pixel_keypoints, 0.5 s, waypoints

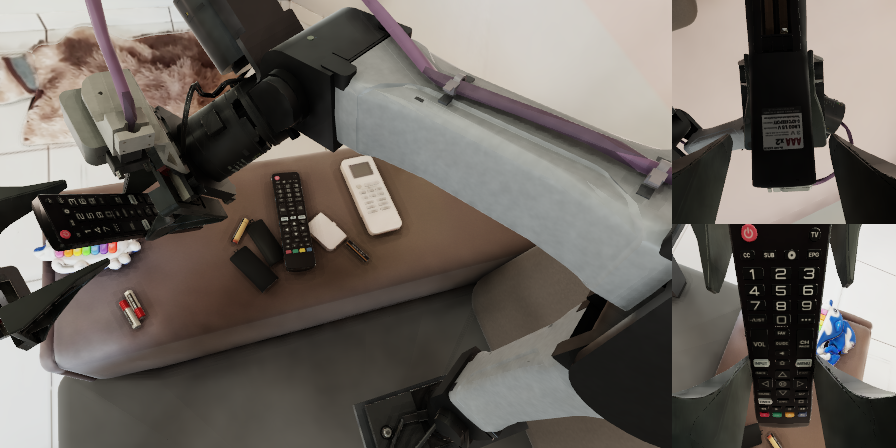R -185 -12 384, -85 52 10, -51 -85 11, 44. L -221 6 337, 73 -41 55, -52 -85 6, 72. Camera 586, 16 -44 -89

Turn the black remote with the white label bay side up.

R411381500312495505303469493 L099617505220444502266577491
